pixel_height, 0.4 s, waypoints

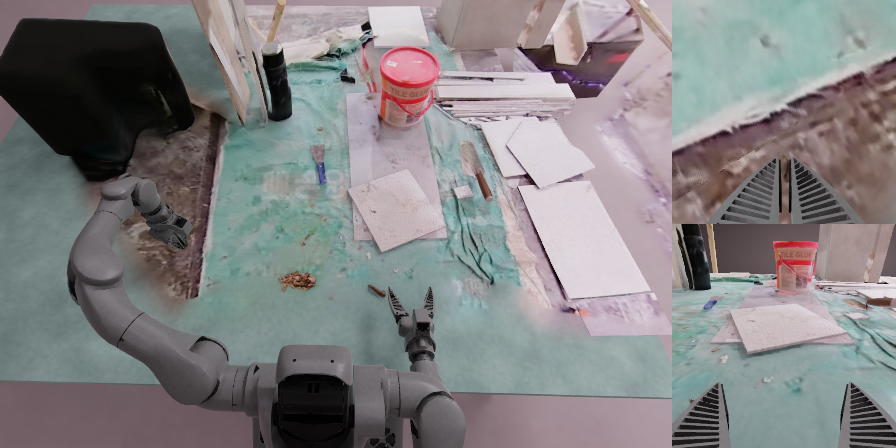R 229 1119 423, 2 36 93, 100 -3 -1, 119. L -546 1141 600, 1 100 0, -33 1 -94, 9. Camera 1187, -1 86 52, 100 1 0

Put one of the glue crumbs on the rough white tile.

R410291068500500500499 L227235062510500495497
